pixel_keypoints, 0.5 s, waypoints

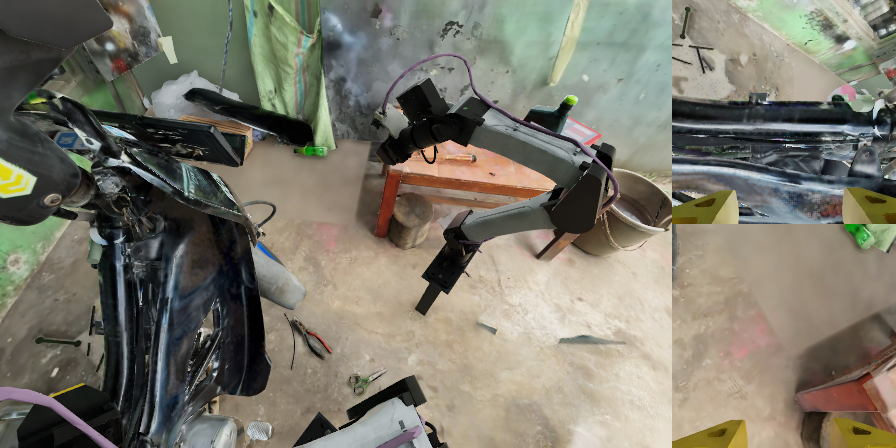R 128 -192 805, -43 0 90, 62 -73 29, 31. L -266 198 310, -71 -17 68, 3 -98 -21, 39. Camera 1151, 0 -58 -81

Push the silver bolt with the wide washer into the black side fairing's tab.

R607330583578357589591351579 L254901500227758498236839501
